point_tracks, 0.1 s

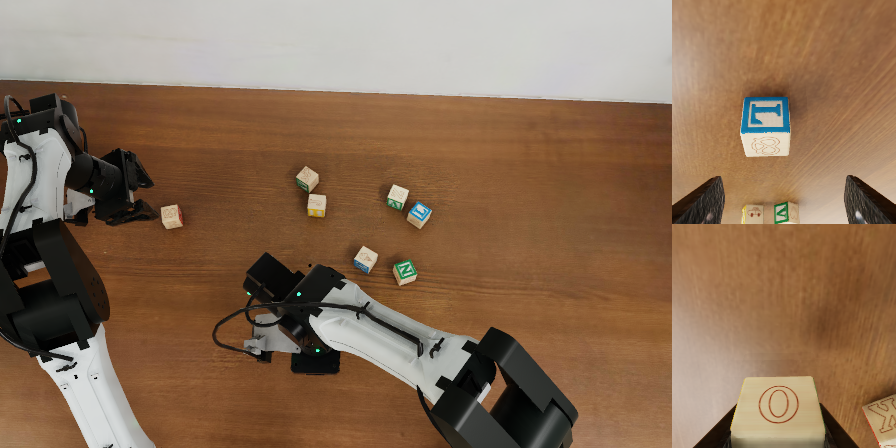R -29 192 851, -2 42 91, 2 -91 42, 30. L -315 -41 939, 42 25 87, -26 -89 38, 61. Camera 906, 1 -43 -90
0: (316.2, 329.8, 0.742)
1: (316.3, 366.2, 0.840)
2: (317.5, 333.2, 0.862)
10: (91.6, 176.5, 0.834)
11: (145.5, 179.0, 0.954)
12: (151.9, 220.9, 0.923)

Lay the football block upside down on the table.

0: (317.2, 335.7, 0.753)
1: (319.7, 368.6, 0.852)
2: (320.7, 343.9, 0.869)
10: (96.4, 183.3, 0.845)
11: (149.0, 188.7, 0.965)
12: (154.6, 229.0, 0.931)
